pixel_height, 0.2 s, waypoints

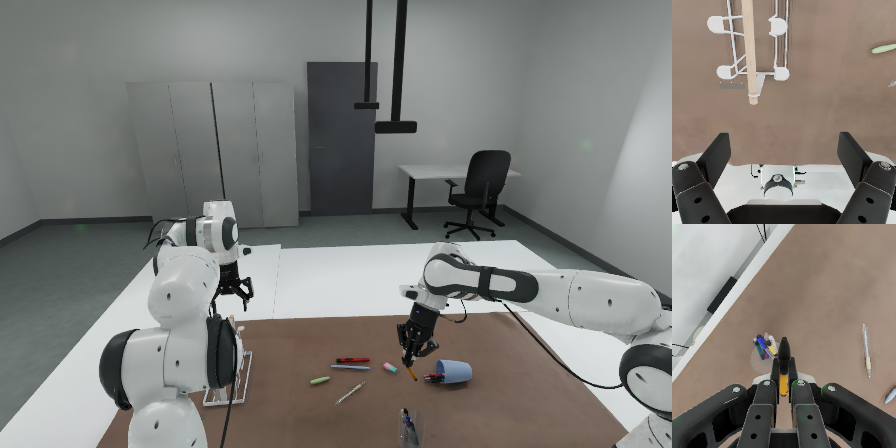R 201 707 771, -31 90 -30, -63 4 77, 10. L -324 639 903, 5 99 -15, 99 -3 13, 88. Camera 976, 0 36 93, 100 0 0

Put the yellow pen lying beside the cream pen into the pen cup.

R416364278491496518490 L230312337500500500501
